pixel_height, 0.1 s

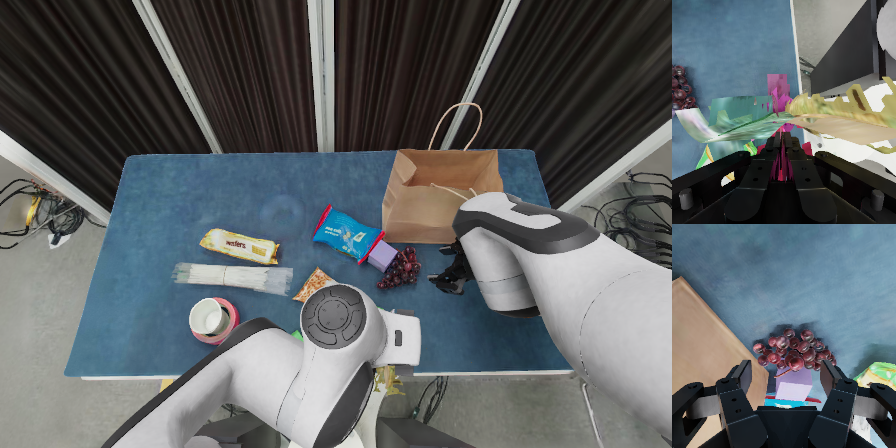R 219 763 242, -41 88 22, -47 0 -88, 62. L 59 703 61, 20 98 -2, -10 0 -99, 2. Camera 869, -1 91 41, 100 1 0

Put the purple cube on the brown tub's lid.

R421261105501508503501 L362344198499501500498
